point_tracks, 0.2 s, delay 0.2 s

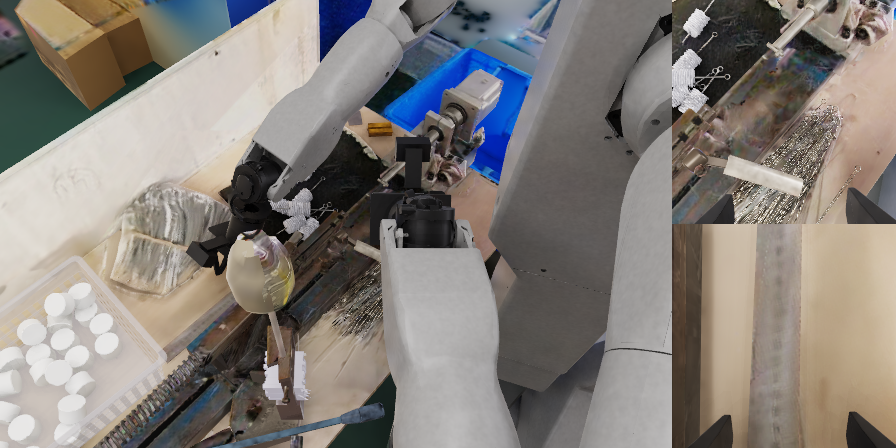R -191 97 1003, -32 80 50, -74 -55 40, 50. L 96 -17 793, 1 -13 99, 100 1 -1, 51. Camera 893, 0 -57 -82
0: (246.5, 224.6, 0.943)
1: (243.4, 289.4, 0.989)
2: (217.8, 266.6, 1.017)
10: (413.2, 223.1, 0.674)
11: (427.4, 212.5, 0.792)
12: (378.1, 212.0, 0.793)

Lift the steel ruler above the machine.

0: (243.8, 245.2, 0.959)
1: (242.7, 308.0, 1.005)
2: (217.6, 285.2, 1.035)
10: (413.3, 223.0, 0.674)
11: (427.9, 212.4, 0.792)
12: (377.6, 211.8, 0.793)
